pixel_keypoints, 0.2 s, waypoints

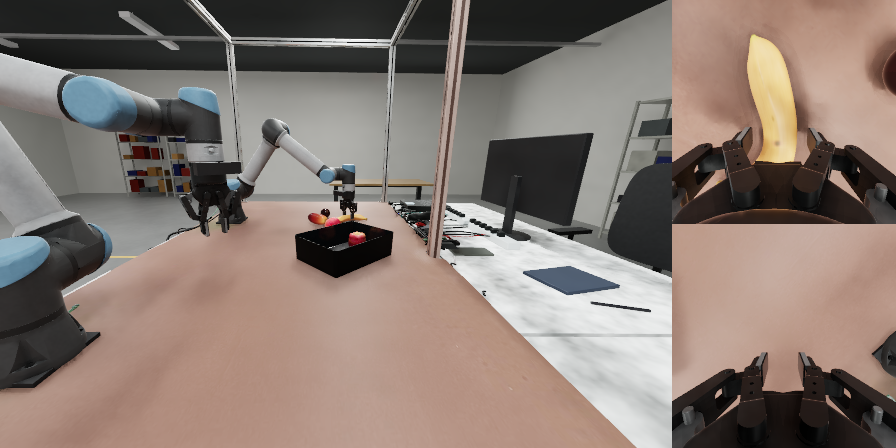R -294 7 641, 0 96 26, -73 18 -66, 35. L 73 -48 1582, 0 96 26, -60 -21 77, 62. Camera 400, 1 -96 -26

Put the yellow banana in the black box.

R374430500391501500368508500 L512460500510488491514490510
